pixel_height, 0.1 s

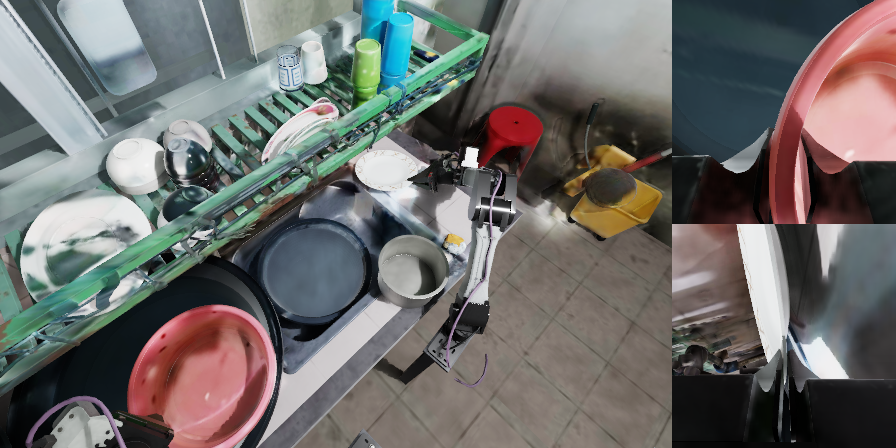R 268 929 776, -81 38 44, 29 92 -27, 3. L -321 681 22, -48 66 57, 59 -24 77, 19. Camera 966, 0 84 54, 100 0 0

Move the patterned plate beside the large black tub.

R415174066507498504497 L150425285500500500481
